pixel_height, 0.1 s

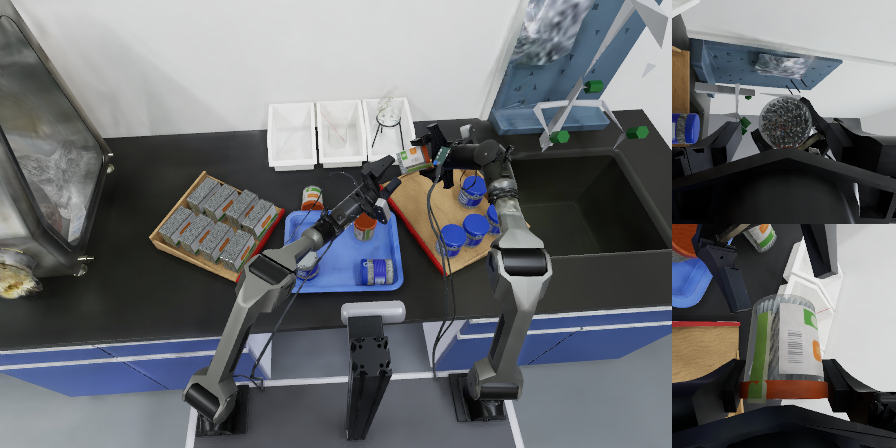R 212 783 726, -54 61 58, -33 -79 52, 66. L 138 805 693, 75 -26 61, -28 -96 -6, 83. Camera 1032, -1 83 55, 100 1 0

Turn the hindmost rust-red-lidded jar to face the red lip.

R421157247501499497483 L378169235497492498501
